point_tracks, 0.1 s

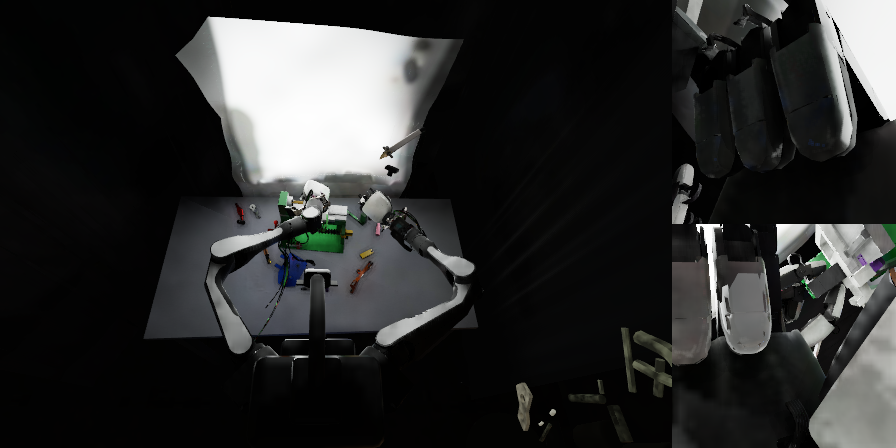R 151 -66 1364, -30 12 95, 69 71 13, 89, tips 34 133 70, 39 17 79, 26 76 4, 40 74 -8, 53 73 -26. L -82 -54 1351, 30 45 84, 8 -89 45, 22, tips 37 -97 70, 36 -48 72, 20 -73 12, 33 -72 -2, 47 -71 -16. Camera 1301, 2 -51 -86
0: (388.9, 201.3, 1.250)
1: (365.6, 196.7, 1.357)
2: (384.7, 217.1, 1.370)
3: (0.034, 0.133, 0.070)
4: (0.039, 0.017, 0.079)
5: (0.026, 0.076, 0.004)
6: (0.040, 0.074, -0.008)
7: (0.053, 0.073, -0.026)
10: (302.4, 193.6, 1.250)
11: (315.1, 205.1, 1.360)
12: (313.8, 214.8, 1.341)
13: (0.037, -0.097, 0.070)
14: (0.036, -0.048, 0.072)
15: (0.020, -0.073, 0.012)
16: (0.033, -0.072, -0.002)
17: (0.047, -0.071, -0.016)

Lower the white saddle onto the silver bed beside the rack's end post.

0: (388.9, 201.3, 1.250)
1: (365.1, 196.2, 1.356)
2: (385.1, 217.6, 1.371)
10: (303.8, 193.6, 1.249)
11: (316.0, 207.7, 1.354)
12: (315.5, 212.3, 1.345)
